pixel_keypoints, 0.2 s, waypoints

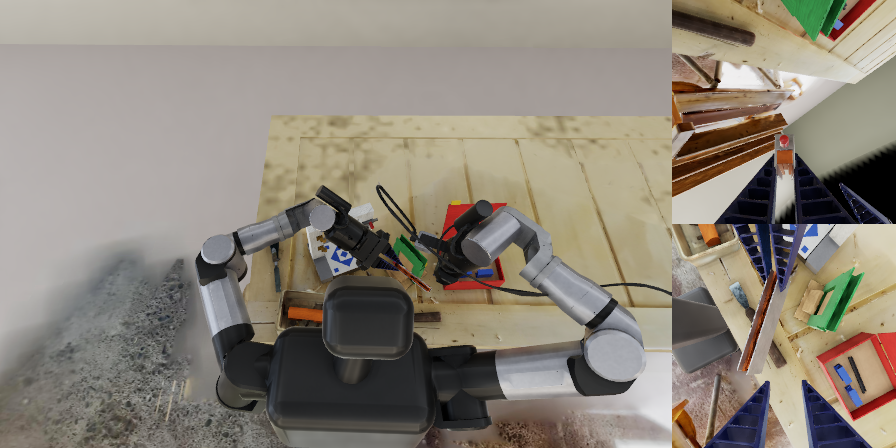R 265 118 997, -22 33 92, 44 -81 39, 29. L 175 119 1077, 79 51 35, 57 -82 -10, 15. Camera 1269, -2 -51 -86

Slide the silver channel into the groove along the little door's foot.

R624551501596582499604555502 L532527497564555506561565499
